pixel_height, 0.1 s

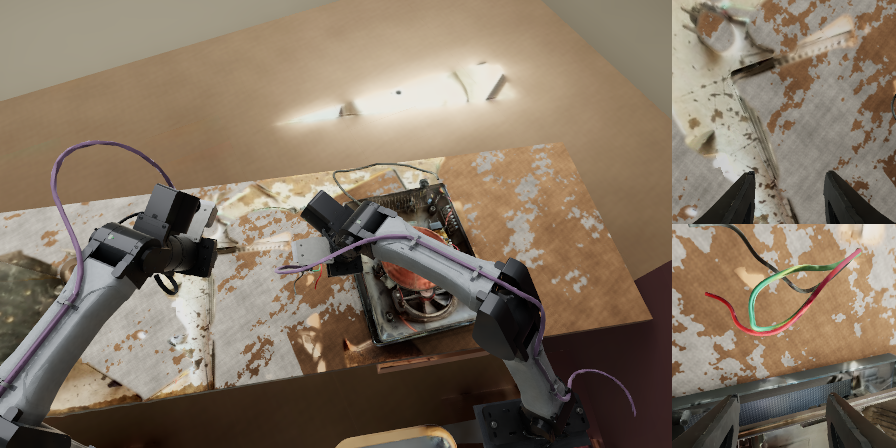R -1 835 361, -19 96 22, -15 -25 96, 44. L -251 735 323, 9 92 38, 98 -1 -21, 35. Camera 951, 0 88 47, 100 0 0

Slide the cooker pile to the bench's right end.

R340265066488496480499 L199263214495500503501
